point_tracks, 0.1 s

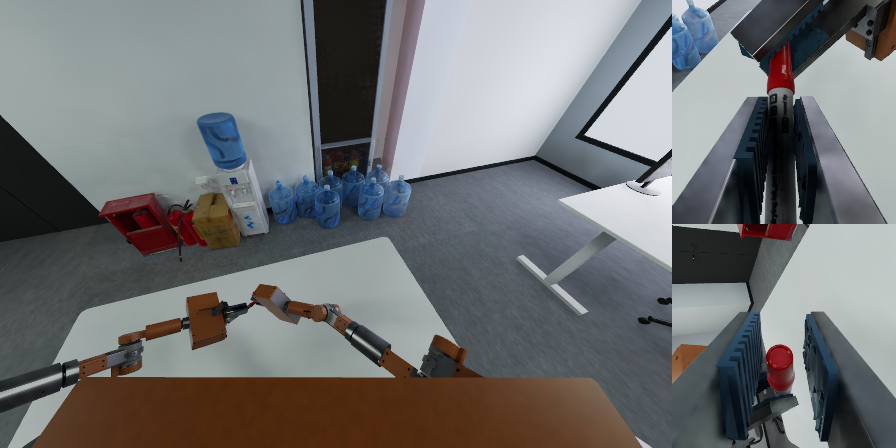R -284 274 782, -81 7 58, 43 73 53, 19. L -328 299 762, 75 0 66, 53 59 -60, 11. Base. Camera 1025, 0 -71 -70
0: (279.5, 304.6, 0.713)
1: (254.0, 296.7, 0.772)
2: (260.8, 302.6, 0.792)
10: (203.7, 318.7, 0.683)
11: (244.2, 312.4, 0.753)
12: (241.8, 305.2, 0.772)
base: (0.000, 0.000, 0.000)

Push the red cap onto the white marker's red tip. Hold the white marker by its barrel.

0: (279.2, 304.7, 0.712)
1: (251.8, 295.2, 0.765)
2: (262.3, 304.3, 0.797)
10: (204.6, 318.4, 0.682)
11: (244.8, 310.7, 0.754)
12: (243.2, 305.9, 0.766)
